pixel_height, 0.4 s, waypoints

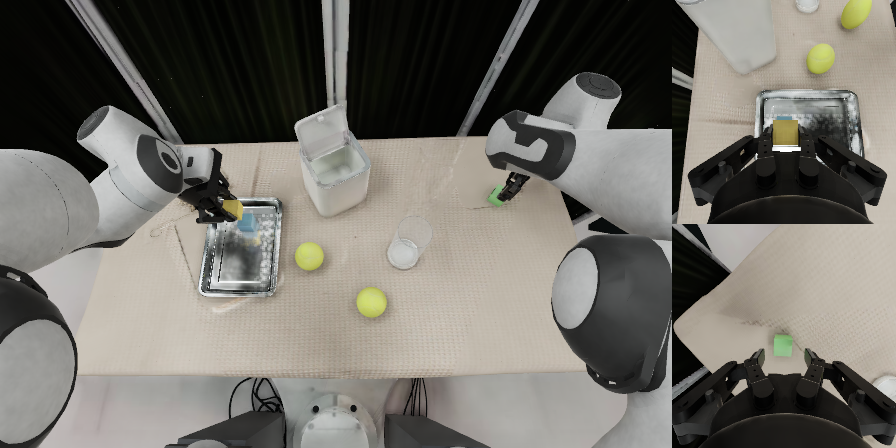R 412 774 426, 0 100 0, -56 0 -83, 64. L -248 747 354, 39 92 -1, -1 0 -100, 32. Camera 853, -1 92 39, 100 1 0

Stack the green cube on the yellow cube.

R509185079500500499501 L228209101500500503468
